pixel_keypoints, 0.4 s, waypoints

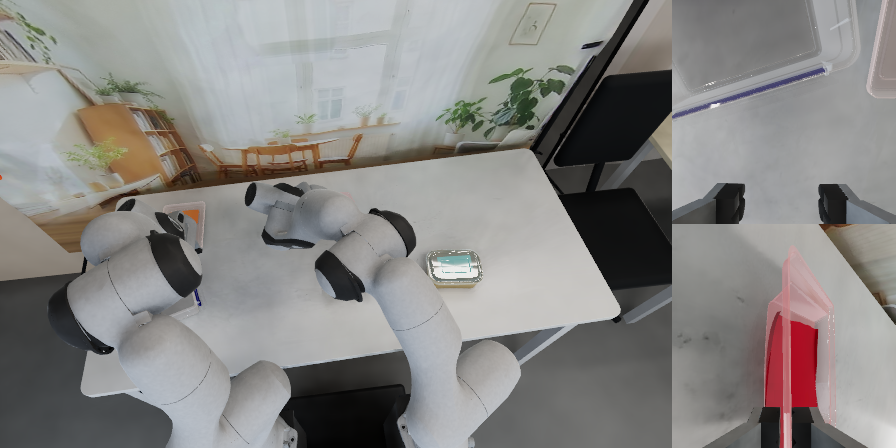R -59 -31 1345, 65 19 74, 67 -61 -43, 6. L -414 102 1207, 36 49 80, -11 -83 55, 41. Camera 1182, -2 -55 -83

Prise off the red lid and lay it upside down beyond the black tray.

R457478518482490513485485515 L335523500364535502362566498
